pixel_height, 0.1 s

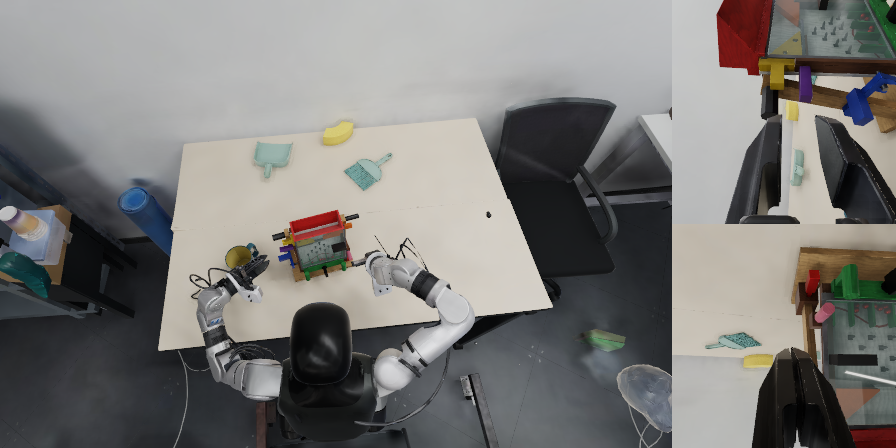R 74 949 417, -19 79 59, -95 0 -30, 0. L -214 924 392, 72 10 68, 8 97 -23, 22. Camera 1110, -2 88 48, 100 2 0

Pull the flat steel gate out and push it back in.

R368256161500500500500 L264262187500499500501
